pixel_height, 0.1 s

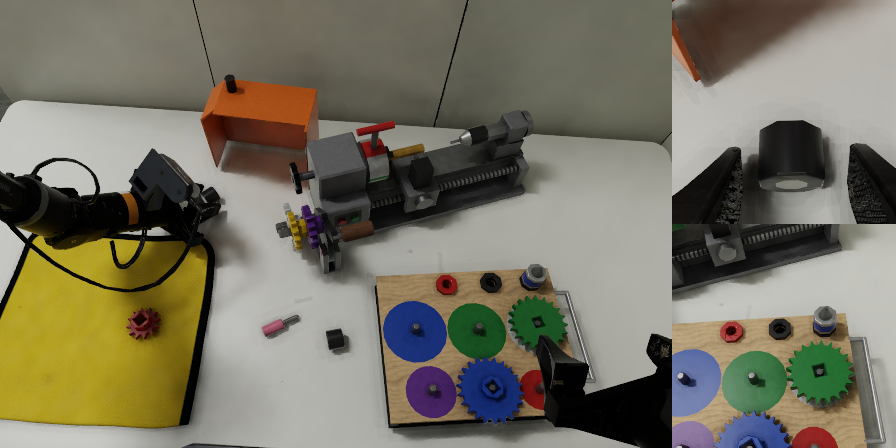R 238 450 135, -7 62 78, 100 7 3, 100. L -211 692 453, 61 58 54, 66 -1 -75, 42. Camera 708, 0 86 51, 100 0 0

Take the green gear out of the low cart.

R588303240486503498500 L192200035502501499499
